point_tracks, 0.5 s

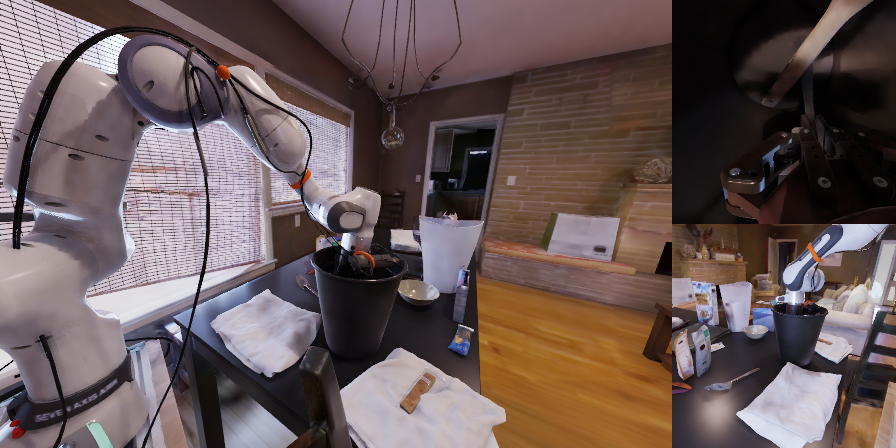R 24 232 687, -19 95 25, -85 -3 -53, 12. Camera 510, 1 -98 -22
0: (351.1, 262.1, 0.657)
1: (347.4, 294.9, 0.696)
2: (339.1, 296.3, 0.679)

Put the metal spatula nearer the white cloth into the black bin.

0: (349.0, 263.5, 0.656)
1: (347.9, 296.0, 0.699)
2: (334.0, 298.4, 0.671)
